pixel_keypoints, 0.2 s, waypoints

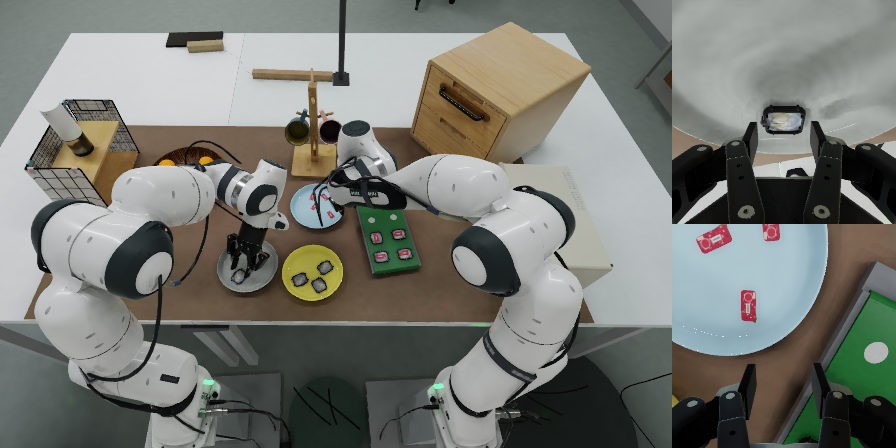R 38 -50 1179, -4 54 84, 83 -45 33, 47. L -286 139 1099, -36 86 36, 84 46 -28, 48. Camera 1037, 2 -53 -85

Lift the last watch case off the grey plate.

R511442516502482517517471513 L417520509416580507397561509
